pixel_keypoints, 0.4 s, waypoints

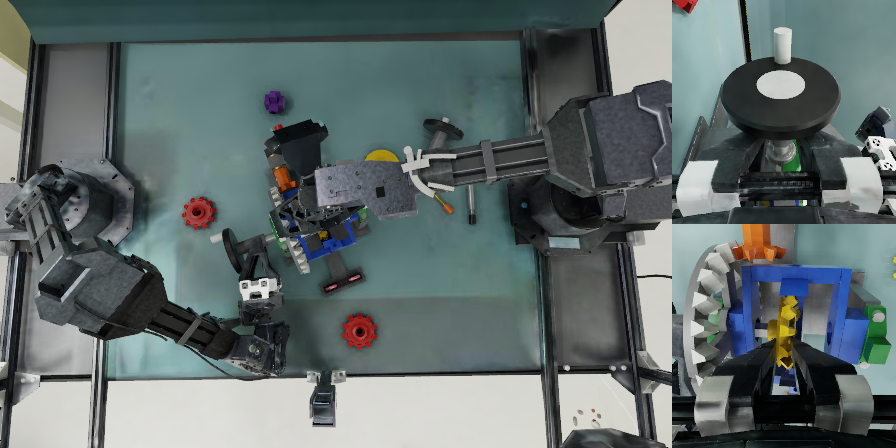R -32 -10 680, -13 15 98, 92 -36 18, 13. L -136 35 706, -11 -99 10, 3 -10 -99, 21. Camera 797, 2 -16 -99

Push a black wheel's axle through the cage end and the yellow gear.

R488470501476494503487488499 L433632507426530510429531502
